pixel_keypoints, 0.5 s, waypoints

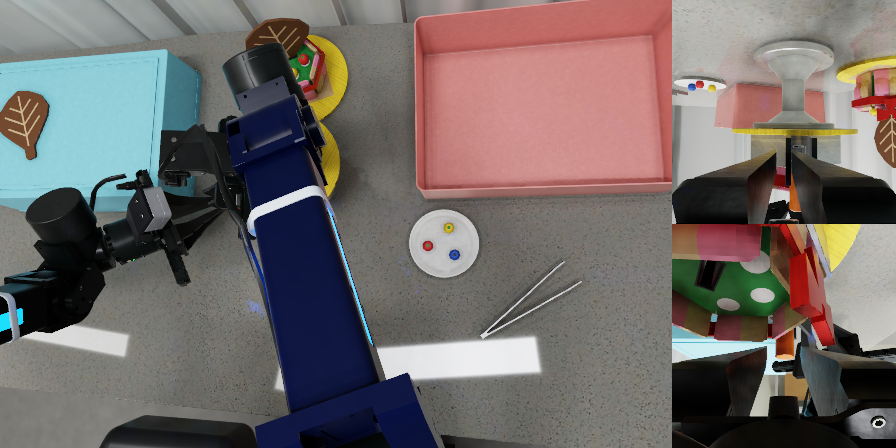R -141 -61 614, -54 10 83, -1 99 -13, 29. L -165 -24 665, 90 -37 24, -42 -88 22, 12. Camera 726, -21 -13 -97

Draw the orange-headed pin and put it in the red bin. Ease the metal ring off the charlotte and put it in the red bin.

R432400506393405504391455505 L297521502379458502386483504
